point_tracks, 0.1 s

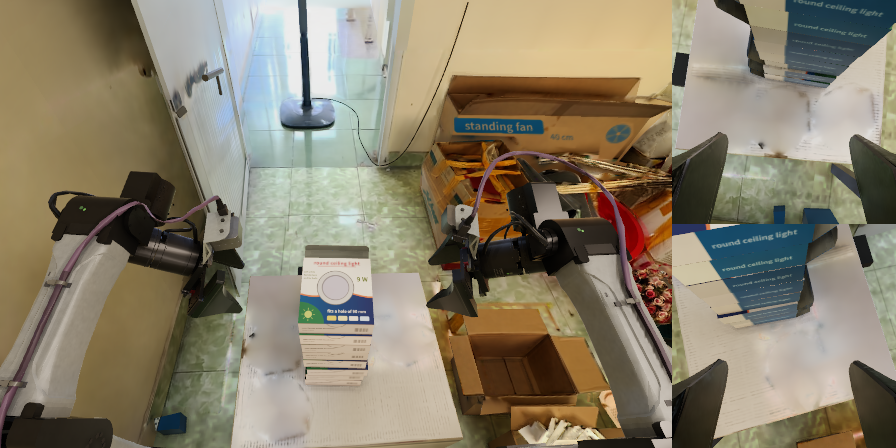R 173 100 624, -86 20 48, 20 -73 66, 86. L -171 103 612, 80 31 52, 15 73 -67, 87. Camera 835, 2 -66 -75
0: (507.8, 271.5, 0.567)
1: (433.3, 306.8, 0.589)
2: (434.2, 256.8, 0.658)
10: (165.0, 266.0, 0.550)
11: (236.2, 311.1, 0.576)
12: (238.7, 259.0, 0.647)

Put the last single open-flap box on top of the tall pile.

0: (514.7, 275.7, 0.551)
1: (438.1, 312.9, 0.570)
2: (437.8, 260.8, 0.642)
10: (157.2, 267.1, 0.541)
11: (230.1, 312.1, 0.571)
12: (232.0, 258.8, 0.641)
